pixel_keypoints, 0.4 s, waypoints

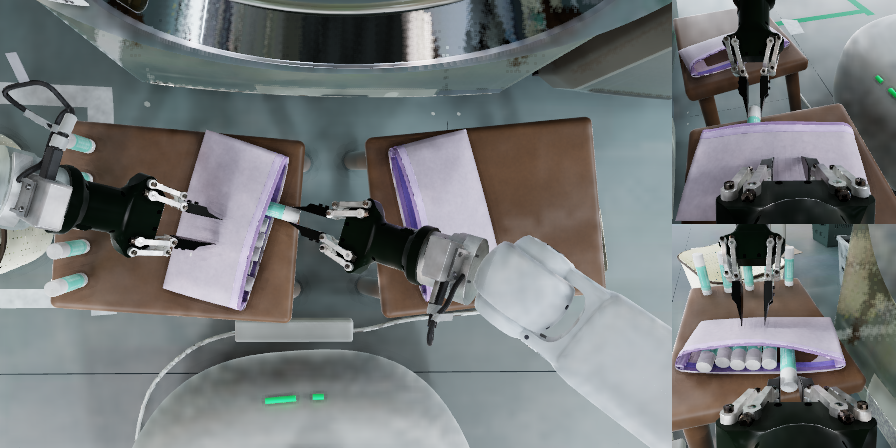R -53 -10 688, -84 -25 48, 28 -96 -1, 18. L -157 8 661, 63 17 75, -28 96 1, 30. Camera 956, 6 3 -100

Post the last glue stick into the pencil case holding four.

R528523500448497500452475501 L286482500371535500381483500
